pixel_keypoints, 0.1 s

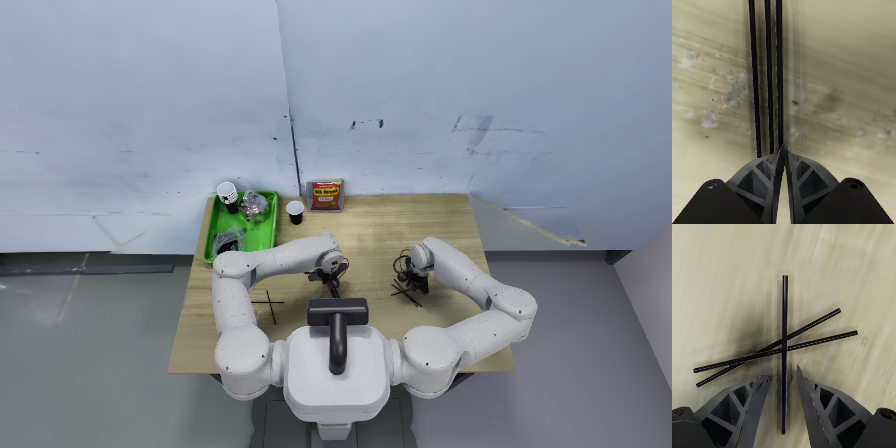R 279 240 1381, -7 57 82, -35 -78 52, 24. L -28 227 1390, -1 55 83, -93 30 -21, 3. Camera 1309, 1 -56 -83

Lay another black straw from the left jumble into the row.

R581574510575602511570591507 L493571508491592508494591506
